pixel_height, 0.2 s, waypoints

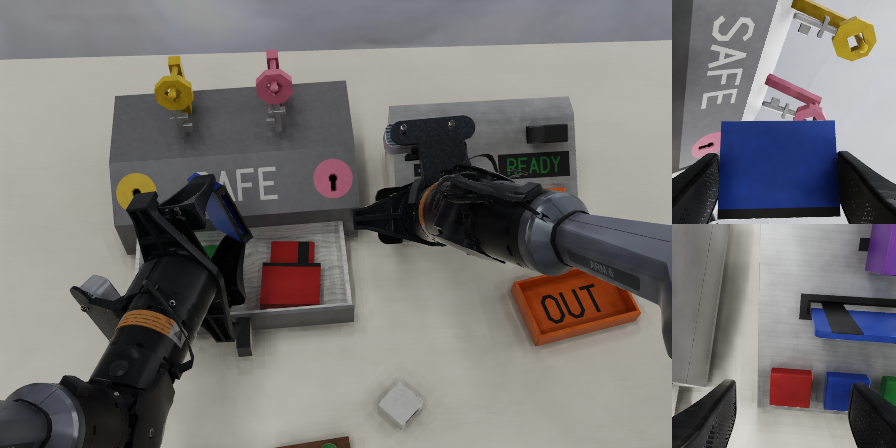R 90 669 453, -8 82 56, 99 3 11, 59. L -110 573 382, 23 21 95, -34 -90 28, 62. Camera 729, 0 84 55, 100 0 0

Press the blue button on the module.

R417215051499499500501 L215218156500500500459
